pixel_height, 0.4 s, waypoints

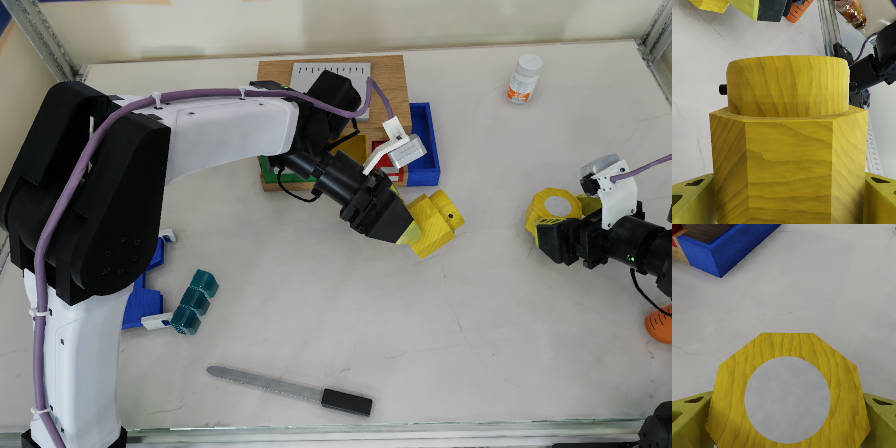R 289 564 369, -44 52 73, 86 2 51, 64. L 72 514 322, 80 45 -41, 0 -67 -74, 64. Camera 619, -4 84 54, 100 5 0

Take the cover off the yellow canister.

R556216047502500500459 L418226110508500491460
